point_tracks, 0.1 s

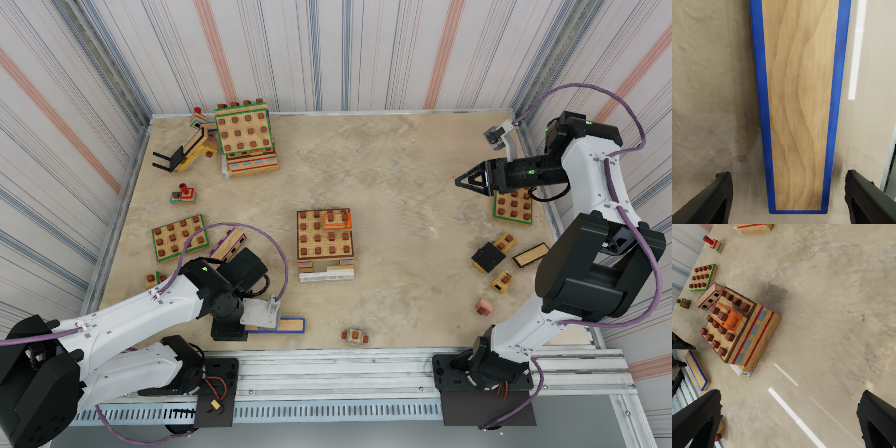R 271 -88 771, -76 7 64, 63 -15 76, 69. L -210 217 826, 2 48 88, -1 88 -48, 59. Camera 845, -1 -49 -87
0: (531.2, 171.9, 0.694)
1: (459.1, 182.6, 0.737)
2: (474.8, 179.8, 0.805)
10: (225.9, 306.7, 0.720)
11: (238.4, 340.5, 0.807)
12: (243.2, 304.6, 0.845)

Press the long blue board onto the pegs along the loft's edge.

0: (531.3, 171.9, 0.693)
1: (459.0, 182.6, 0.736)
2: (474.9, 179.8, 0.805)
10: (225.5, 308.7, 0.724)
11: (237.4, 342.3, 0.809)
12: (242.1, 308.0, 0.847)
